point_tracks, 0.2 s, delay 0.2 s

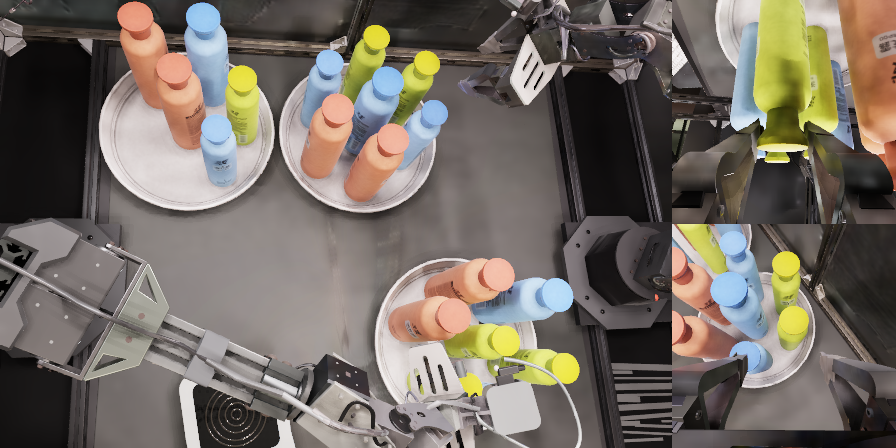R 192 -216 702, -61 -10 78, 51 -81 29, 65. L 171 215 674, 56 3 83, -24 -95 20, 33. Camera 846, 17 -24 -96
0: (558.8, 53.2, 0.608)
1: (461.8, 89.7, 0.690)
2: (488.8, 45.1, 0.715)
10: (428.5, 412.0, 0.574)
11: (460.3, 366.6, 0.679)
12: (471.9, 407.7, 0.668)

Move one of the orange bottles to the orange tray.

0: (558.9, 53.3, 0.608)
1: (461.9, 89.8, 0.690)
2: (489.0, 45.2, 0.715)
10: (425.6, 406.8, 0.575)
11: (452.5, 348.7, 0.683)
12: (472.2, 414.3, 0.667)
